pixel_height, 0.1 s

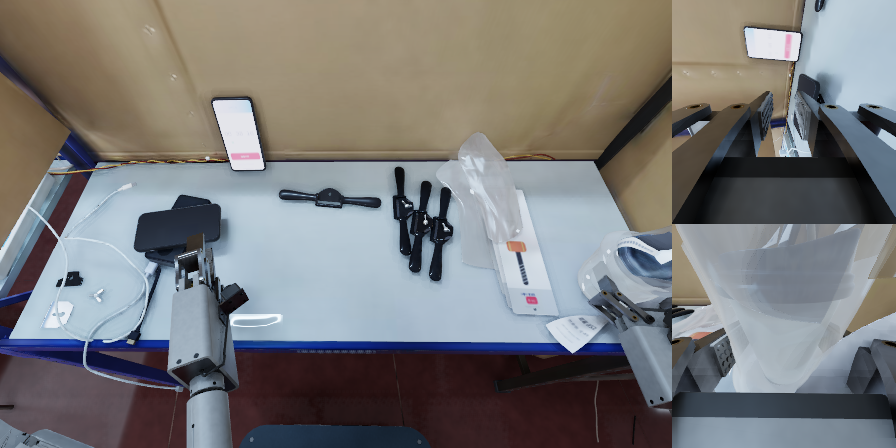R 457 496 206, 8 15 99, 100 -1 -8, 65. L -209 436 216, -32 25 91, 9 97 -23, 25. Camera 545, -1 86 51, 100 2 0

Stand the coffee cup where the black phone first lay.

R624271047500500500499 L201252106500500499502
